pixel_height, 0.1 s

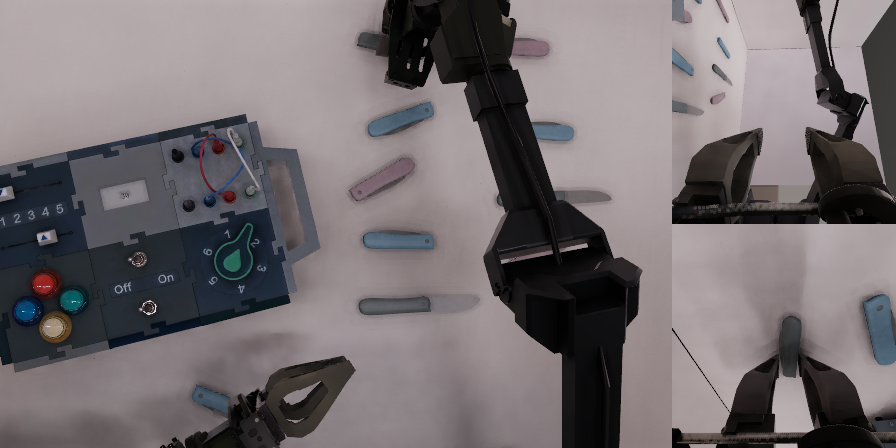R 159 831 312, -15 98 9, -18 7 -98, 22. L 75 651 -82, 85 0 53, -1 -100 0, 44. Camera 844, 11 99 9, 99 -11 0

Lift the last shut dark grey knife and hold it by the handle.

R388037039501498500478 L339369194500500500499
